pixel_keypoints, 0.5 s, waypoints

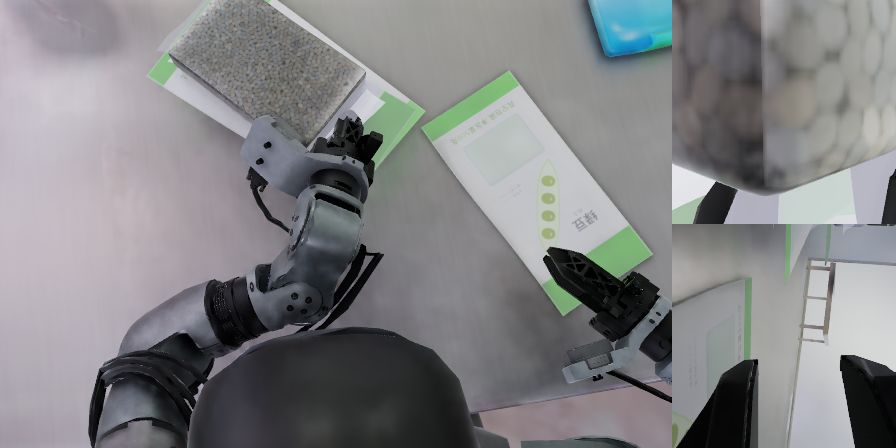R 226 36 615, -72 -60 35, -16 -35 -92, 25. L 10 -102 626, 11 -67 73, 43 -63 -65, 20. Camera 687, 0 -20 -98

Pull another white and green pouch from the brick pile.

R640504594543425553546403546 L494464504515336507501374502
